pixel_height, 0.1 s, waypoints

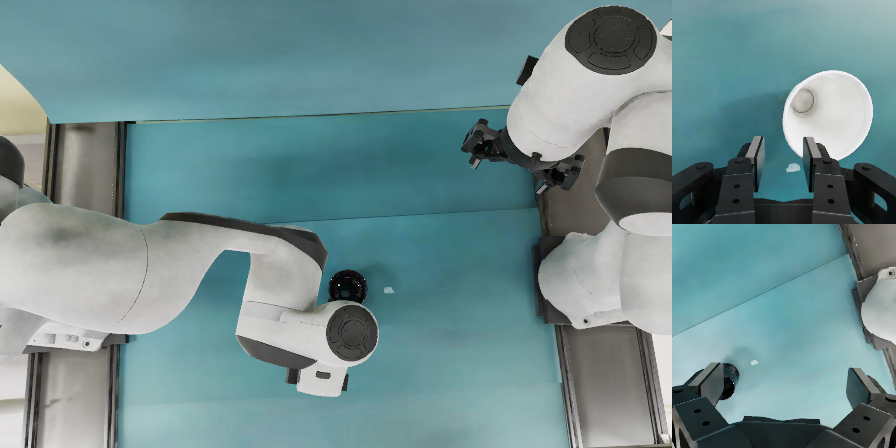R 238 780 268, 1 100 -2, 92 -2 -39, 85. L -49 1064 65, -22 98 5, -97 -22 13, 28. Camera 1180, 0 97 24, 100 0 0

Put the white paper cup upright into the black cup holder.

R509174400501498500500 L306344110497498501501
